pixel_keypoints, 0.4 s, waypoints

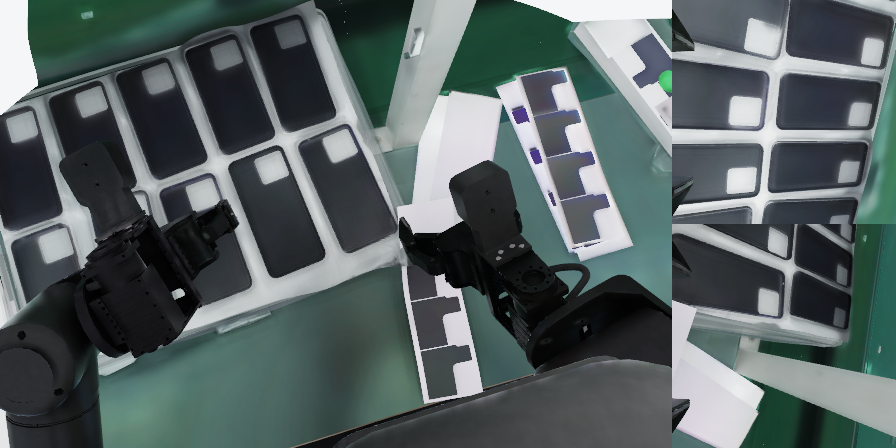R 123 -20 744, -30 -48 83, 89 -44 7, 88. L -170 4 732, 0 -26 96, 89 -43 -12, 89. Camera 865, 0 -23 -97

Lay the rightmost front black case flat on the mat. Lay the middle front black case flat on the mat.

R581555525505514529587458527 L336501542401493552324543529
